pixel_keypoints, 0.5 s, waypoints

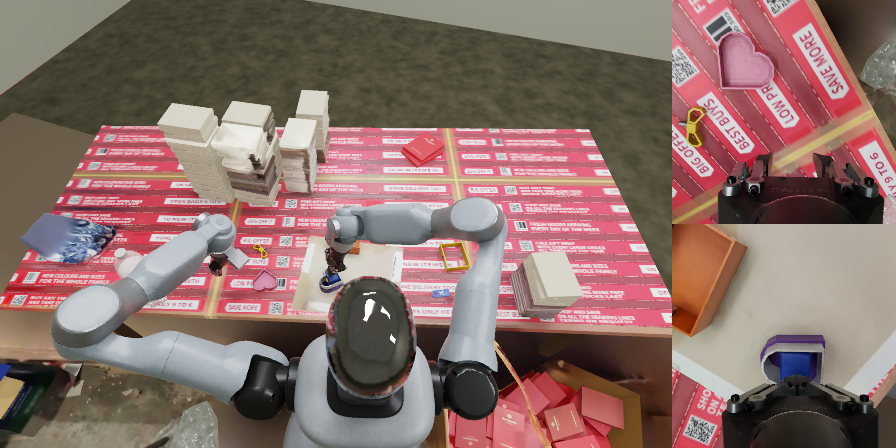R -21 177 1261, -19 62 76, 43 75 -51, 0. L -362 148 1215, -19 42 89, -59 67 -44, 46. Camera 1192, -2 -56 -83

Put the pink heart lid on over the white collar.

R501541477493568479495575479 L387549500382580498399554502
